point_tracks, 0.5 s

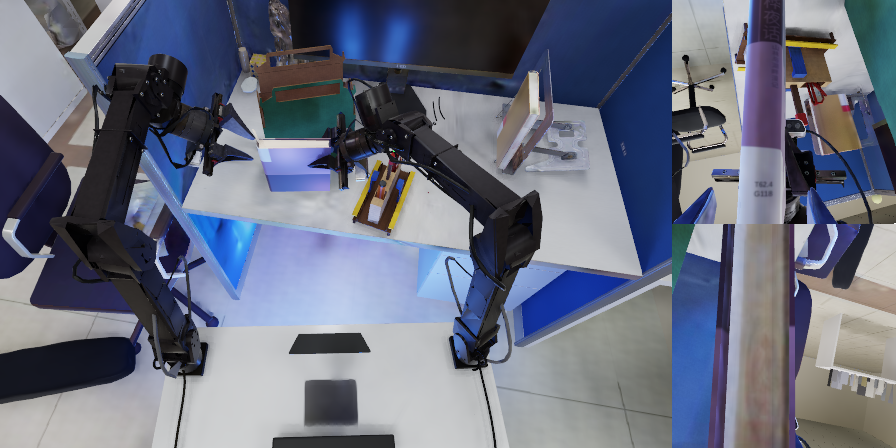R -51 -135 801, -83 19 52, 3 95 -31, 18. L -173 -152 745, 73 22 65, 1 -95 31, 45. Camera 858, 1 -50 -86
0: (360.8, 143.6, 0.738)
1: (311.9, 152.8, 0.807)
2: (312.0, 168.7, 0.795)
10: (189.5, 123.0, 0.667)
11: (250.3, 132.8, 0.755)
12: (247.5, 161.9, 0.734)

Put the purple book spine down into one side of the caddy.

0: (361.3, 142.7, 0.736)
1: (312.5, 155.4, 0.802)
2: (312.7, 164.0, 0.796)
10: (189.1, 124.4, 0.672)
11: (248.2, 134.9, 0.764)
12: (245.6, 163.7, 0.742)
